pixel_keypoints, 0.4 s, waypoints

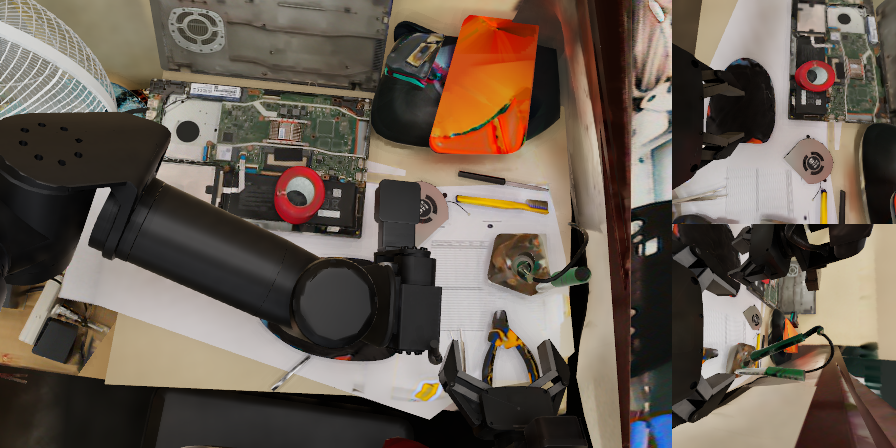R 197 133 752, -4 -86 51, 100 1 9, 107. L 30 94 797, -20 10 97, 98 9 19, 59. Camera 849, 9 -26 -96

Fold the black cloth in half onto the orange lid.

L571627557572626549513622548
